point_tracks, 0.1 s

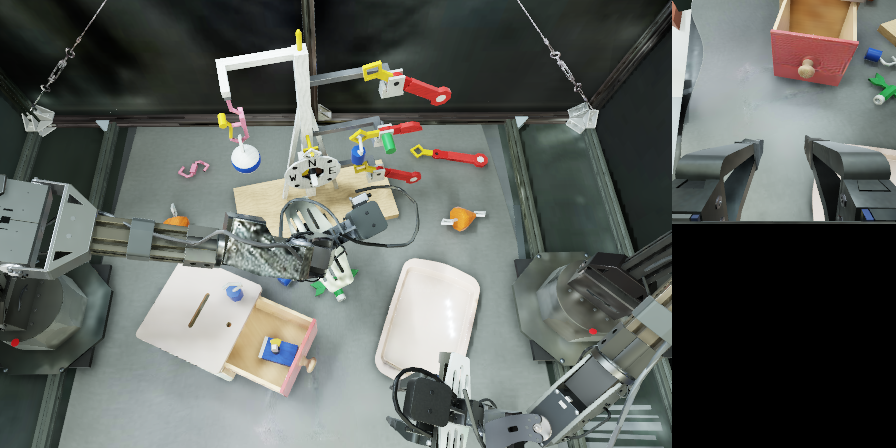R 87 263 663, -71 15 69, 20 -89 41, 35. L -17 25 794, 17 -10 98, -49 -87 0, 19. Camera 821, 1 -42 -91
0: (470.3, 415.2, 0.580)
1: (392.6, 424.3, 0.652)
2: (398.2, 384.5, 0.674)
10: (311.3, 248.8, 0.677)
11: (321.0, 228.7, 0.794)
12: (331.8, 248.1, 0.794)

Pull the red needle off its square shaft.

0: (470.3, 415.3, 0.580)
1: (392.6, 424.3, 0.652)
2: (398.2, 384.3, 0.674)
10: (309.7, 238.3, 0.689)
11: (324.5, 238.4, 0.808)
12: (333.5, 248.9, 0.802)
